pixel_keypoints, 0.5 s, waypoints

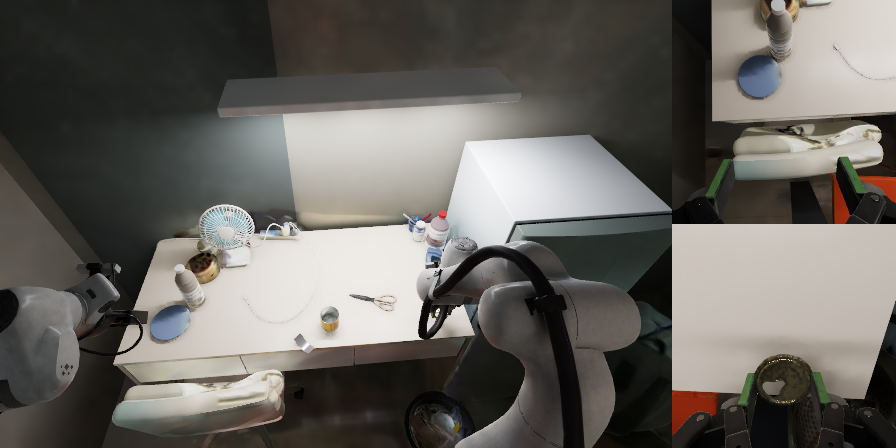R 353 298 1188, 2 72 69, 99 -13 10, 52. L -498 227 833, -2 29 96, 100 -4 3, 91. Camera 1866, -2 -71 -71

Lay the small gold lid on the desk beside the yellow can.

R551609491542646487554633499
